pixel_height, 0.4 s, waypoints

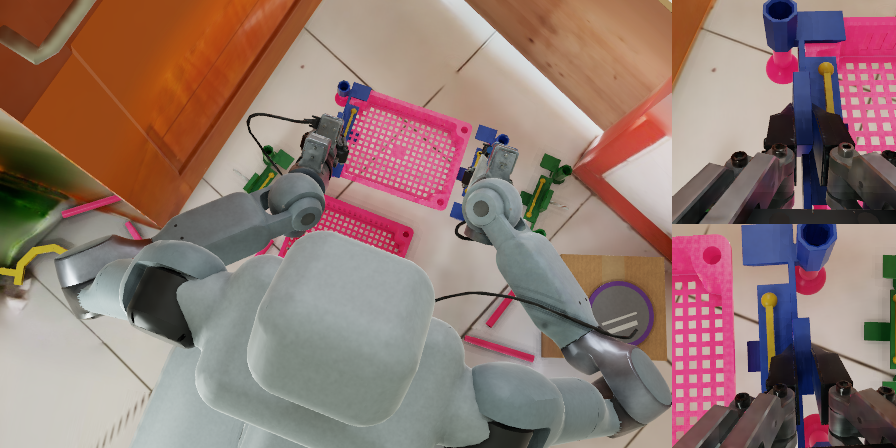R 293 1609 356, 13 91 38, 95 0 -32, 10. L 3 1607 456, 24 71 67, 94 0 -33, 10. Camera 1792, 0 99 16, 100 0 0

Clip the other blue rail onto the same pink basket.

R465167179502500507490 L337124185500500500490
